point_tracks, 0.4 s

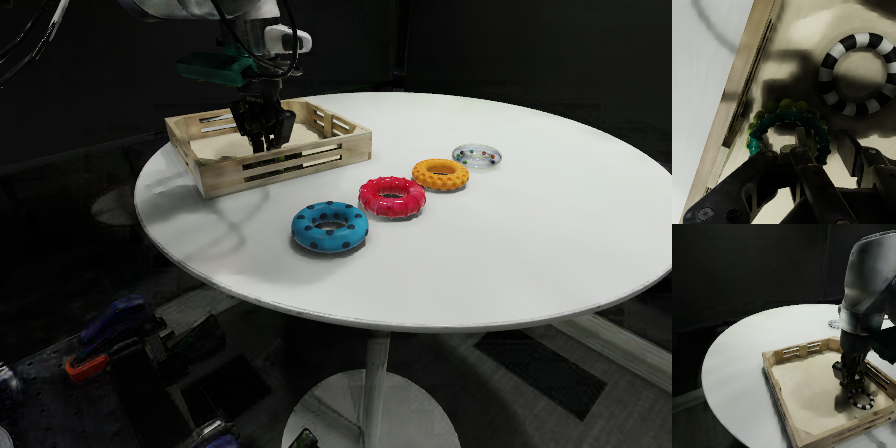R -122 -118 686, 2 85 52, -78 -32 54, 32. Camera 274, -2 -85 -53
0: (257.8, 86.3, 0.623)
1: (276.5, 160.5, 0.672)
2: (256.4, 153.8, 0.700)

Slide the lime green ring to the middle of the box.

0: (257.6, 85.6, 0.622)
1: (276.5, 160.0, 0.670)
2: (256.2, 153.3, 0.699)
